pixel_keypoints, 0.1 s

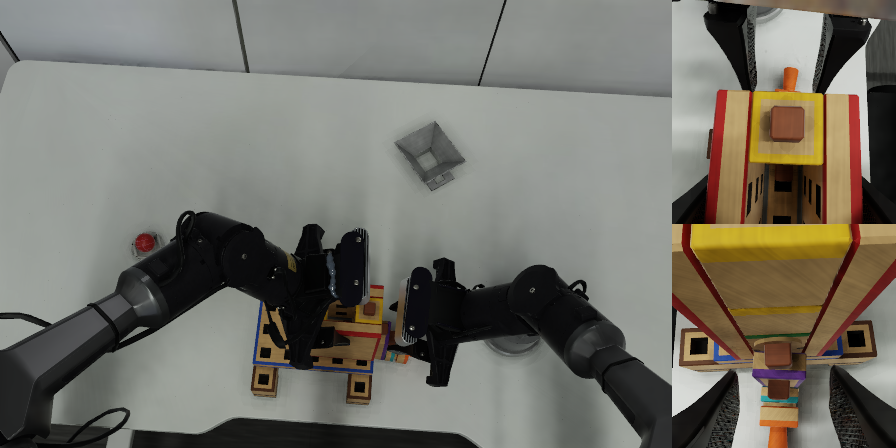R 81 133 848, -61 24 75, 11 -91 39, 47. L 5 105 792, 51 38 78, -7 91 -40, 63. Camera 943, 0 -40 -92

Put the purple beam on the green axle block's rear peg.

R627645517554702515560623517 L447586504500659514503607494
